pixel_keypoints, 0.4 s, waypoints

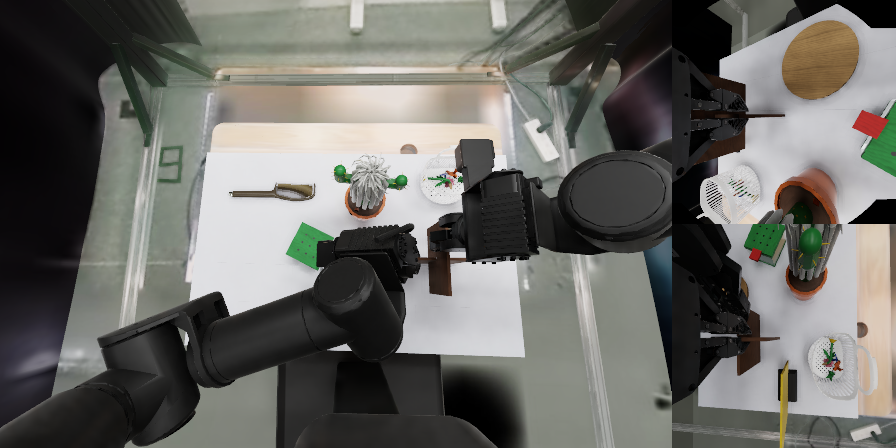R 209 40 569, 3 20 98, 100 1 -3, 6. L 162 77 613, 48 18 86, 1 -98 19, 12. Camera 729, -3 -19 -98

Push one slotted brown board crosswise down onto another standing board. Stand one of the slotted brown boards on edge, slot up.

R631517510601531508611532508 L560548501576545500577564502
